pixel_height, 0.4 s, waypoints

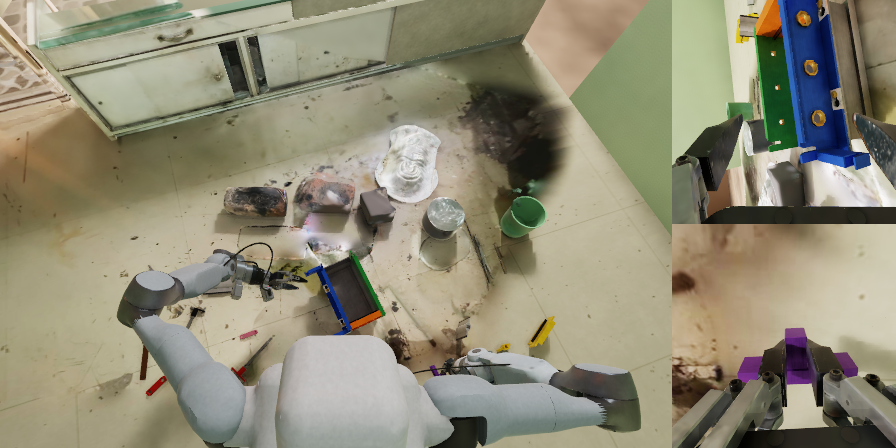R 413 1441 43, -12 99 -6, 40 -1 -92, 16. L -101 1307 339, 90 42 -8, -43 90 -6, 85. Camera 1509, 2 91 41, 100 -2 0

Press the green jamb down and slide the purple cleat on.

R443374076500500500486 L302285202500500500501
